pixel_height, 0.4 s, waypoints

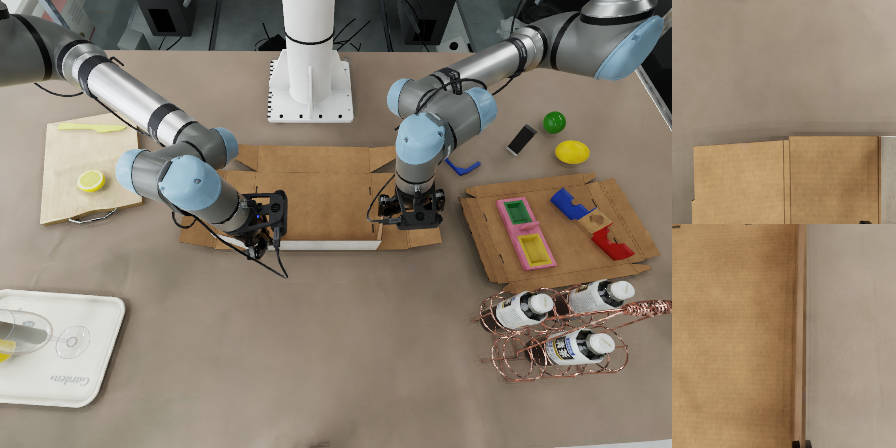R -119 724 299, 25 97 8, 4 7 -100, 4. L 216 725 369, 17 99 -1, -98 17 -3, 87. Camera 799, 5 90 43, 100 -5 0

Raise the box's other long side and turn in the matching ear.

R269242075500500500496 L397173083458504518500
